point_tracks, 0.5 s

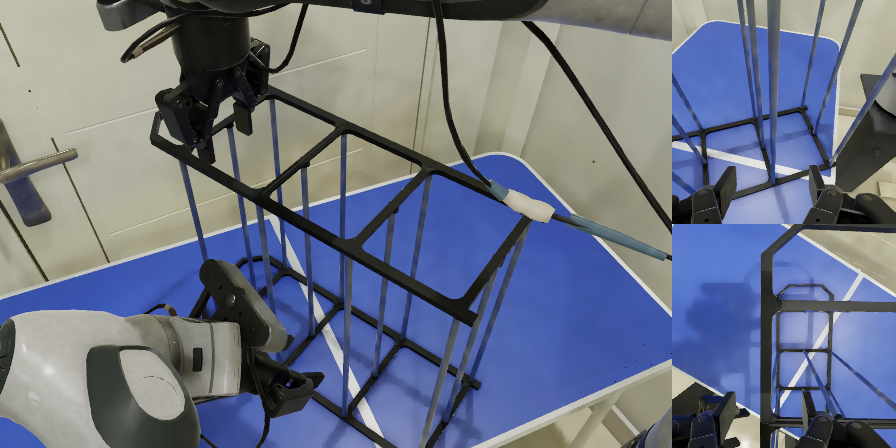R -125 -95 659, -3 67 75, 60 -59 55, 59. L -44 167 709, 61 17 77, 58 57 -59, 64. Camera 888, 0 -68 -73
0: (212.4, 45.9, 0.570)
1: (200.6, 158.9, 0.637)
2: (249.6, 123.3, 0.681)
10: (225.7, 362.0, 0.617)
11: (319.7, 386.3, 0.684)
12: (282.2, 337.7, 0.734)

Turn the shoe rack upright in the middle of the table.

0: (185.9, 41.7, 0.568)
1: (180.0, 157.5, 0.633)
2: (230.6, 121.3, 0.678)
10: (236.7, 352.9, 0.635)
11: (329.1, 378.3, 0.699)
12: (295.5, 327.4, 0.749)
